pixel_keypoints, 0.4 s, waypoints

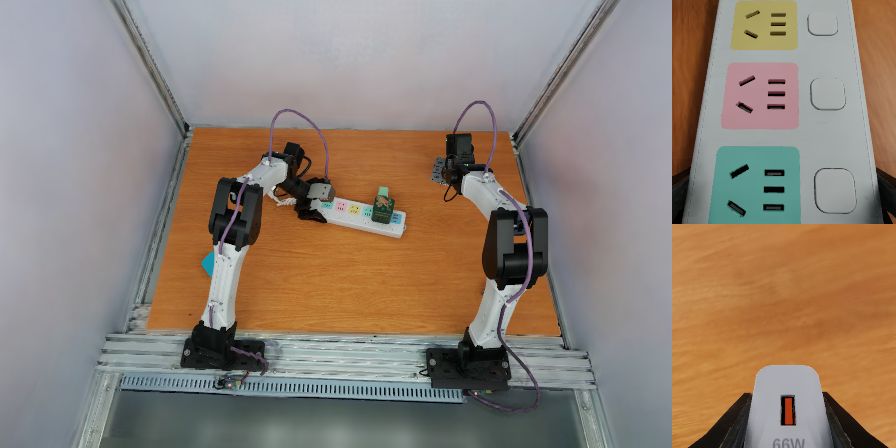R 326 -154 1092, 14 -19 97, 97 23 -9, 29. L -31 -48 1137, 68 47 56, -24 87 -44, 78. Camera 999, 1 -47 -88

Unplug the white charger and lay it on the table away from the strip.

R636411521620416520631419522 L460453512482502518489470514
